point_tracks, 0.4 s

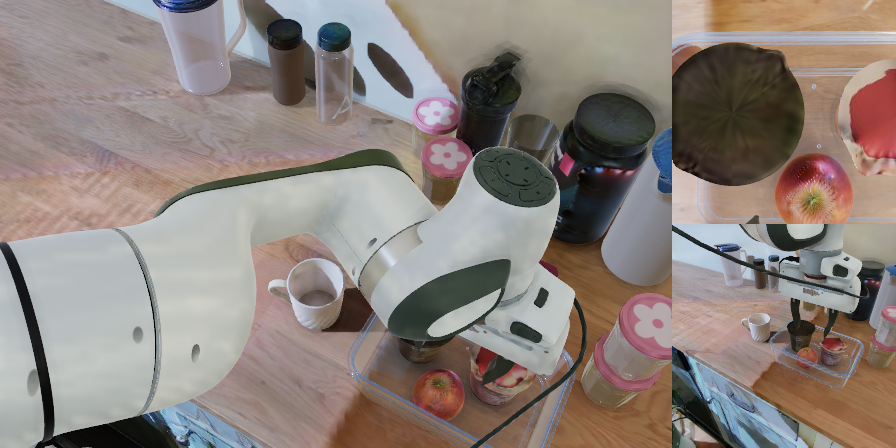R 146 162 783, 0 59 80, 87 40 -30, 78. Camera 882, 0 -59 -81
0: (471.9, 309.2, 0.687)
1: (419.1, 339.0, 0.798)
2: (493.3, 376.3, 0.769)

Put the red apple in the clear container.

0: (469.9, 306.0, 0.681)
1: (415.7, 335.9, 0.792)
2: (491.6, 374.1, 0.763)
